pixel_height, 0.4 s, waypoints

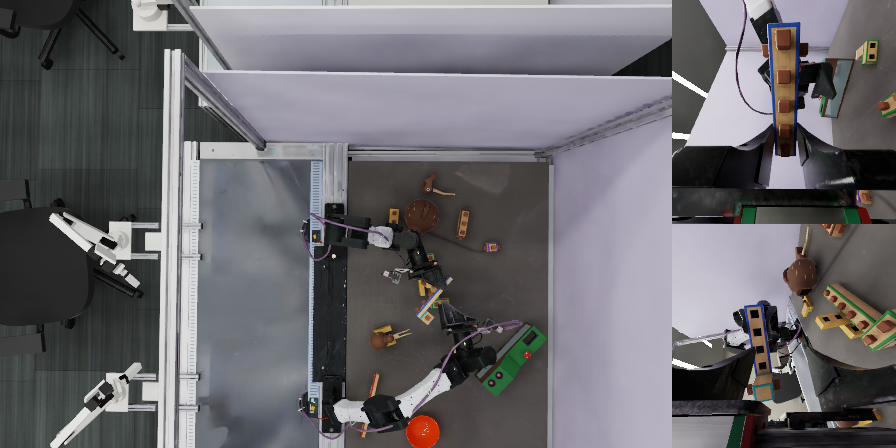R 302 1806 -224, -14 25 96, 4 97 -25, 81. L 286 1777 -163, 32 -12 -94, 4 99 -12, 31. Camera 2009, -3 100 2, 100 3 0

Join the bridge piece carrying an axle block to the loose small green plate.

R461315195474532480501 L441288231500500500469
